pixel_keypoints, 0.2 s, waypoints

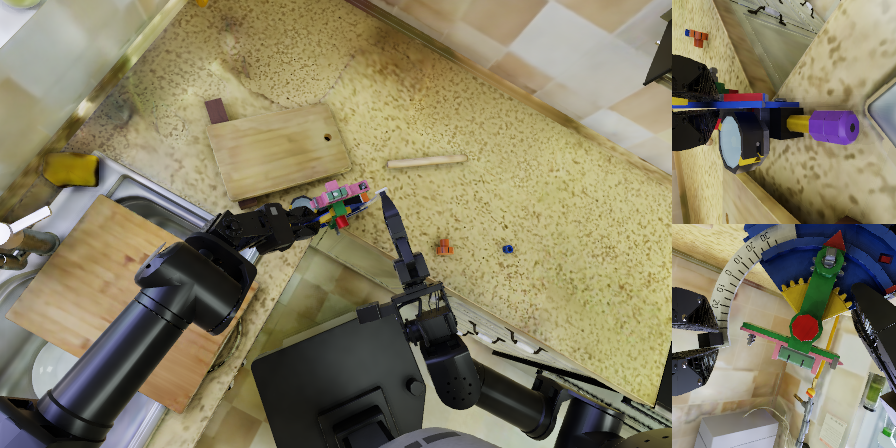R 98 -45 673, -33 -94 9, -11 -5 -99, 15. L -44 -7 732, 54 -11 83, -38 -92 12, 6. Camera 799, 14 -19 -97

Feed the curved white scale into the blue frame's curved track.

R566555517546472507547469529 L443506502478490502482503503
